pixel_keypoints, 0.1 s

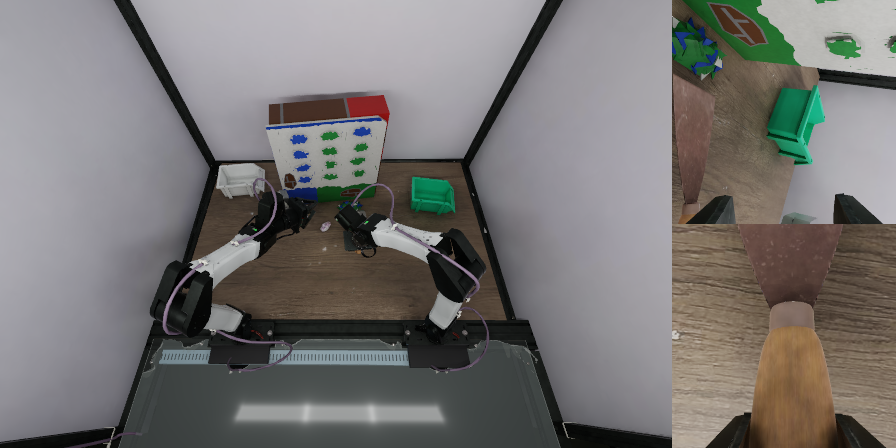R 73 64 989, -4 17 98, 99 -9 6, 28. L -76 -54 924, 65 -35 67, 26 -72 -64, 36. Camera 958, -1 -52 -85

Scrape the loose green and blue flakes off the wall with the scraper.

R525526524519533522524533520 L449494500479468504476483497
